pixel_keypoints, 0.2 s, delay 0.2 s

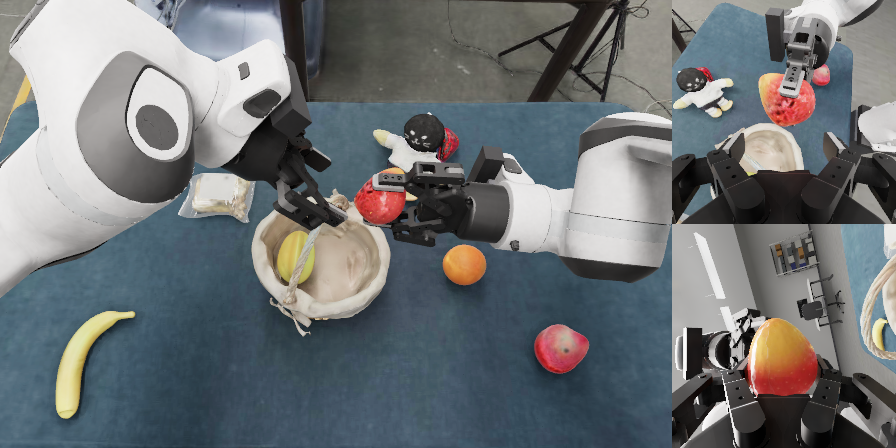R 54 -29 593, -99 -11 -6, -11 62 78, 57. L -8 -41 567, 62 34 71, 23 79 -57, 80. Camera 859, -1 -41 -91

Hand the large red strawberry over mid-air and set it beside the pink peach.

R731522478633497593633534520 L486388510502532546503427533
